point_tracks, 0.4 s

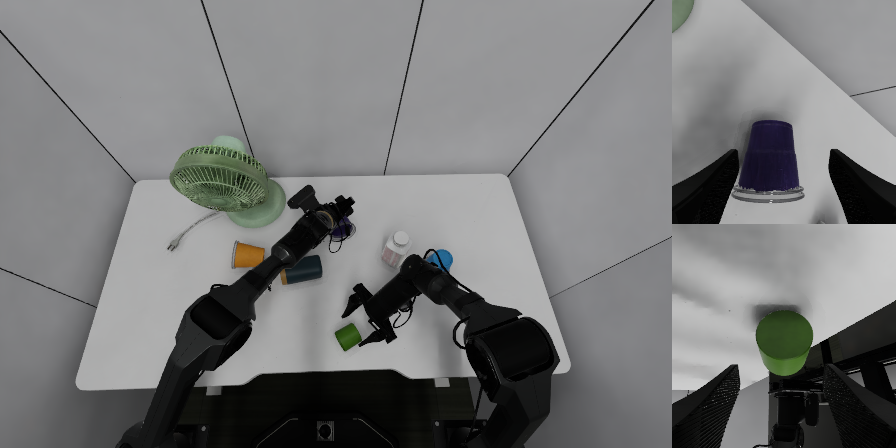R 47 245 798, -57 66 49, 51 75 -42, 68. L -8 -27 916, 20 -17 97, 78 -57 -26, 76. Camera 885, 2 -47 -88
0: (388.9, 299.8, 0.740)
1: (346.2, 311.7, 0.817)
2: (366.1, 344.6, 0.780)
10: (322.6, 221.5, 0.800)
11: (346.9, 203.8, 0.903)
12: (319.4, 224.3, 0.928)

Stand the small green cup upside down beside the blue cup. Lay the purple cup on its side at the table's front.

0: (381.7, 307.7, 0.761)
1: (340.9, 318.7, 0.838)
2: (360.0, 350.8, 0.801)
10: (324.7, 224.6, 0.842)
11: (348.2, 208.6, 0.945)
12: (322.6, 226.3, 0.970)
